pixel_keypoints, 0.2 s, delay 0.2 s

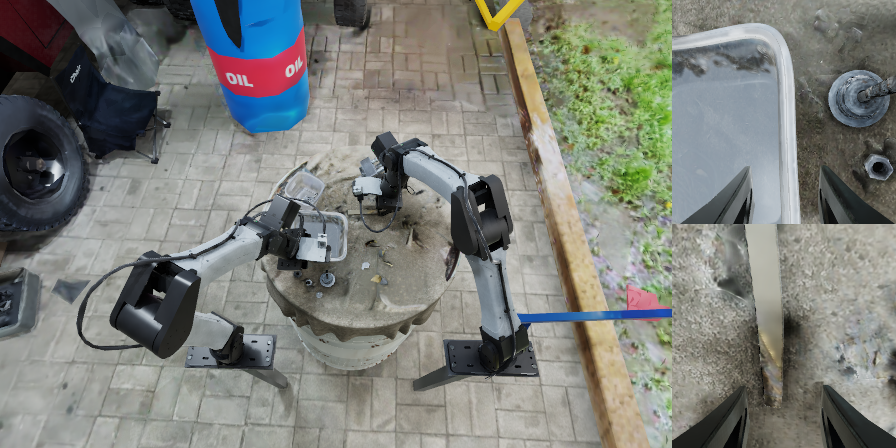R 131 -51 1022, -17 47 87, 1 -88 48, 44. L -70 85 918, 45 29 85, -8 95 -29, 41. Camera 891, -1 -48 -88

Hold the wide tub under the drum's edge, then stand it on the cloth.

R557446510546493509545469506 L448534508472566509474537507
